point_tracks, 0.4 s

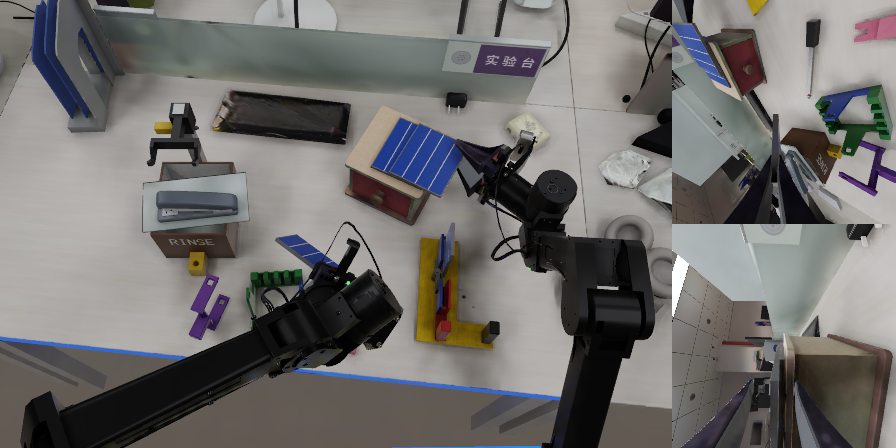R 216 -128 994, -70 -63 32, 0 45 89, 39. L -15 71 805, 0 -33 95, -46 84 29, 6. Camera 953, -1 -44 -90
0: (512.9, 193.3, 0.956)
1: (461.8, 141.6, 0.968)
2: (455.1, 160.7, 1.021)
10: (324.2, 313.7, 0.692)
11: (321.6, 281.0, 0.809)
12: (329.8, 266.4, 0.802)

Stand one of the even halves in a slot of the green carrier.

0: (512.9, 193.3, 0.956)
1: (461.8, 141.5, 0.967)
2: (455.0, 160.9, 1.021)
10: (318.7, 315.2, 0.698)
11: (314.6, 278.9, 0.813)
12: (327.9, 275.4, 0.812)
